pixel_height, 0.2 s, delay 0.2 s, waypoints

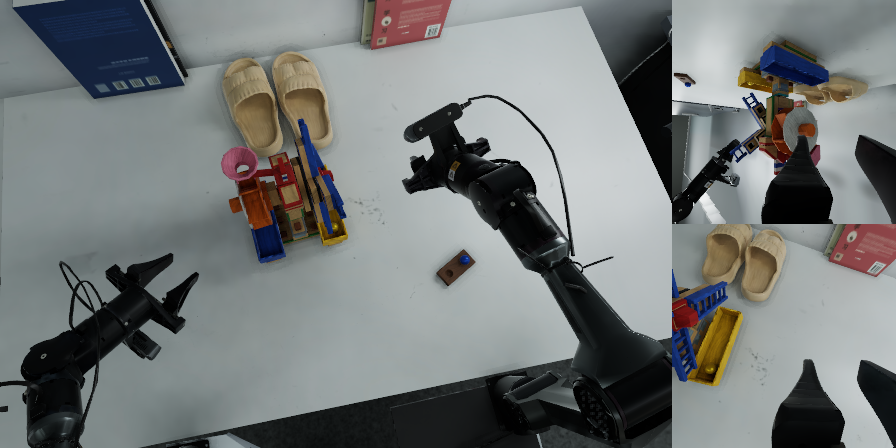R 156 703 335, -21 78 60, 88 -12 46, 42. L -250 739 145, 51 50 70, -81 -1 59, 47. Camera 930, 0 96 29, 100 0 0

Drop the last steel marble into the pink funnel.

R449185179496502499501 L179272191500500500501
